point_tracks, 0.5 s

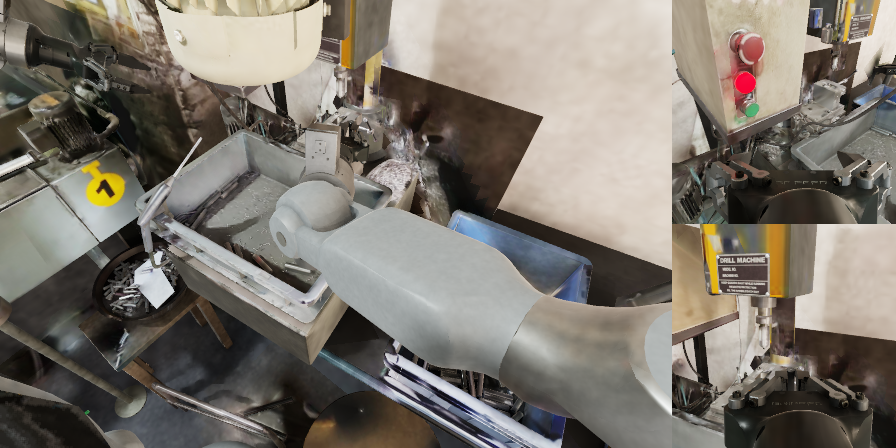R 28 -186 632, 20 -62 75, 98 15 -14, 10. L -374 -292 691, 83 9 55, 33 71 -62, 101. Camera 774, 0 -66 -75
0: (338.5, 154.1, 0.542)
1: (343.3, 122.9, 0.635)
2: (359.4, 124.6, 0.630)
10: (77.4, 58.7, 0.625)
11: (151.1, 93.9, 0.653)
12: (151.4, 67.0, 0.729)

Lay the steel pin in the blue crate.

0: (371.9, 169.6, 0.517)
1: (379.7, 146.6, 0.619)
2: (390.5, 148.7, 0.615)
10: (77.5, 58.8, 0.626)
11: (151.2, 94.1, 0.654)
12: (151.5, 67.1, 0.729)
